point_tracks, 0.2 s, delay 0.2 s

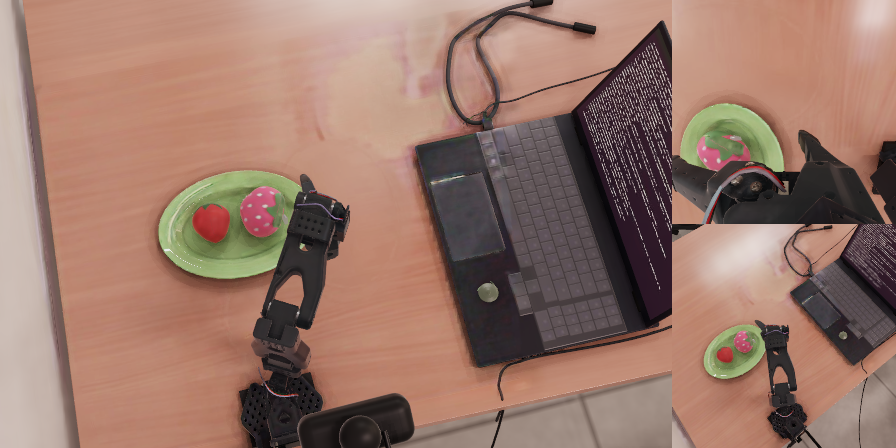R -21 25 1422, 1 33 95, 25 91 -32, 94. Camera 1423, 0 -36 -93
0: (318.3, 212.1, 1.308)
1: (309.9, 203.7, 1.440)
2: (331.0, 282.3, 1.404)

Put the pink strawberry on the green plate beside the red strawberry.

0: (334.6, 219.1, 1.305)
1: (324.6, 211.2, 1.437)
2: (346.1, 290.3, 1.399)
